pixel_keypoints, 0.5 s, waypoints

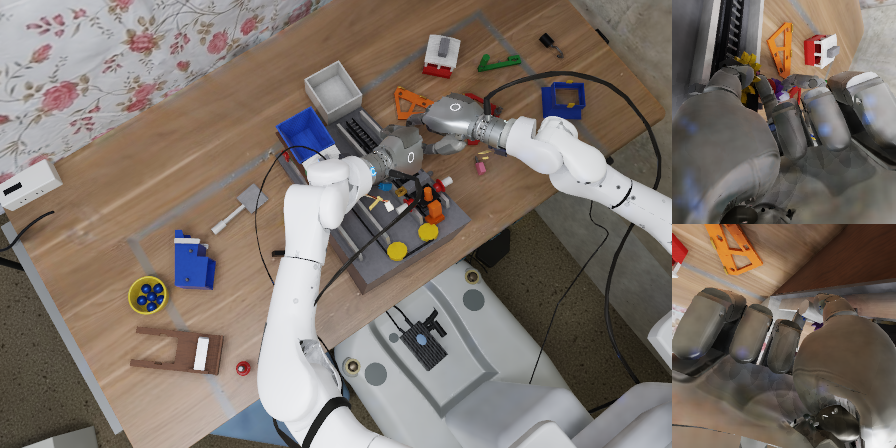R 172 -175 1161, -29 25 92, 46 88 -9, 11, tips -56 -151 233, -56 -173 235, -29 -143 139, -8 -143 134, 11 -149 126. L 109 -147 1134, -24 -38 89, 86 -51 2, 4, tips -57 160 215, -58 173 218, -33 153 124, -12 156 120, 8 161 112. Camera 1205, 0 -24 -97

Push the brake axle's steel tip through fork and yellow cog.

R603349498574379497579391498t500500500i500500500 L574419500557393500549398500t500500500i500500500m500500500
